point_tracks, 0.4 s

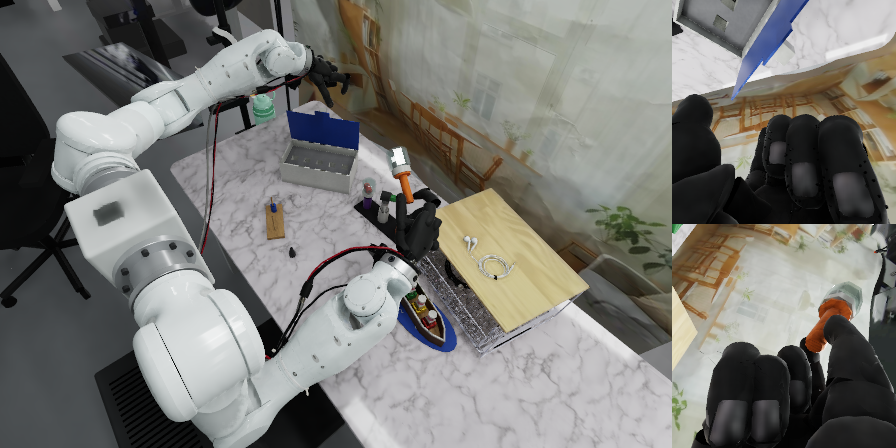R 154 -59 756, -25 -95 18, -95 20 -26, 15, tips 6 -129 191, 20 -143 182, 11 -119 114, 15 -111 103, 21 -115 96. L -12 -388 1112, 21 71 67, 55 -66 52, 59, tips -48 119 204, -38 186 204, -11 118 119, -7 114 105, 2 117 92. Camera 964, 0 -60 -80
0: (426.7, 251.3, 0.734)
1: (417.3, 194.2, 0.760)
2: (402.4, 197.1, 0.751)
3: (0.006, -0.129, 0.191)
4: (0.020, -0.143, 0.182)
5: (0.011, -0.119, 0.114)
6: (0.015, -0.111, 0.103)
7: (0.021, -0.115, 0.096)
10: (322.6, 57.6, 1.032)
11: (339.0, 91.4, 1.133)
12: (324.7, 103.7, 1.092)
13: (-0.048, 0.119, 0.204)
14: (-0.038, 0.186, 0.204)
15: (-0.011, 0.118, 0.119)
16: (-0.007, 0.114, 0.105)
17: (0.002, 0.117, 0.092)

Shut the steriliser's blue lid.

0: (426.0, 250.9, 0.747)
1: (414.1, 194.0, 0.756)
2: (405.9, 196.0, 0.750)
3: (0.006, -0.128, 0.191)
4: (0.020, -0.144, 0.183)
10: (310.2, 62.8, 1.070)
11: (328.2, 94.8, 1.171)
12: (314.9, 107.3, 1.125)
13: (-0.047, 0.120, 0.204)
14: (-0.037, 0.186, 0.204)
